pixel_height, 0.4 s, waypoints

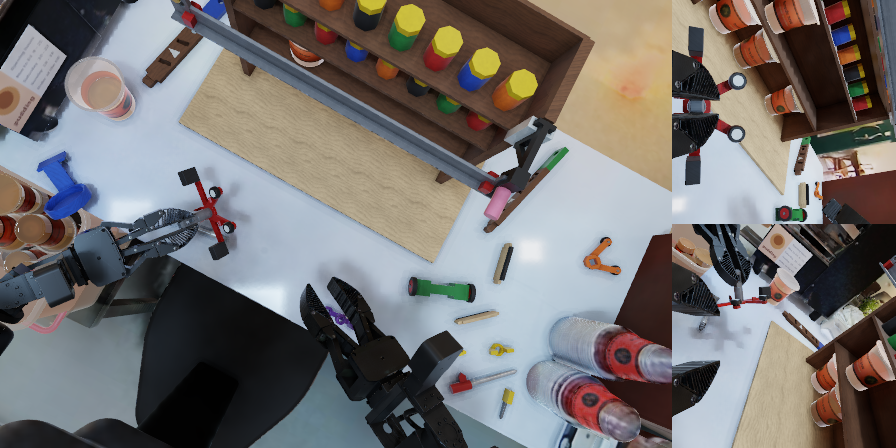R 37 642 -43, -49 48 73, 82 54 19, 40. L -172 704 62, 88 25 40, 33 28 -90, 12. Camera 840, 9 99 9, 100 -9 0

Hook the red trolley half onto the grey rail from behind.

R296309171515480491501 L208247154513503478488
